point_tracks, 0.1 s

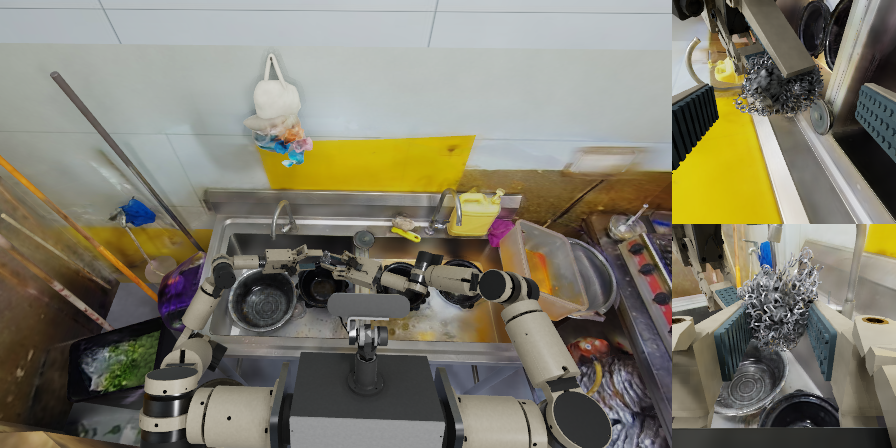R -27 123 1253, -86 -22 46, 45 -74 50, 32. L -58 118 1247, 92 0 40, -32 59 74, 76. Camera 1269, -1 -56 -83
0: (359.8, 270.7, 1.197)
1: (324.1, 267.1, 1.240)
2: (331.3, 254.8, 1.266)
10: (283.2, 261.0, 1.199)
11: (314.4, 267.1, 1.282)
12: (322.8, 252.0, 1.212)

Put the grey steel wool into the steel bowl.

0: (359.7, 270.7, 1.197)
1: (326.3, 263.2, 1.248)
2: (329.1, 258.5, 1.258)
10: (290.5, 261.2, 1.206)
11: (321.1, 267.3, 1.289)
12: (329.8, 252.4, 1.218)
